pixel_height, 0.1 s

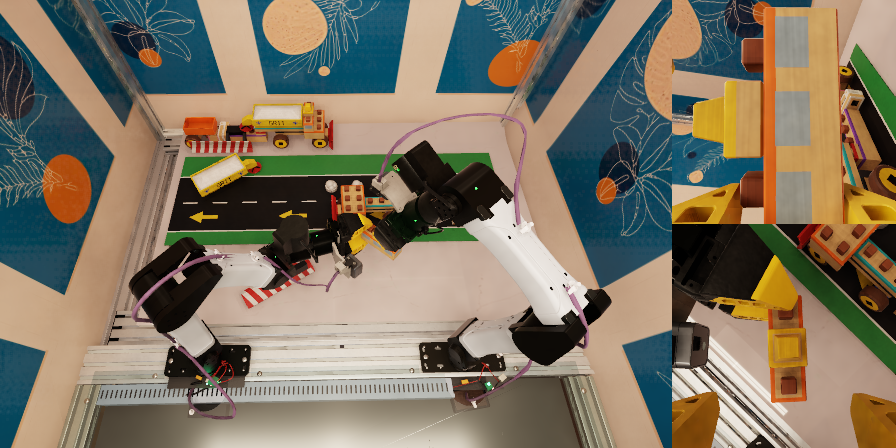R 119 658 376, -31 91 27, 70 3 71, 66. L 69 752 415, 96 4 29, 1 99 -16, 43. Camera 943, 0 87 50, 100 0 0

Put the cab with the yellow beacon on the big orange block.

R395228277495499497499 L368229206505503494457
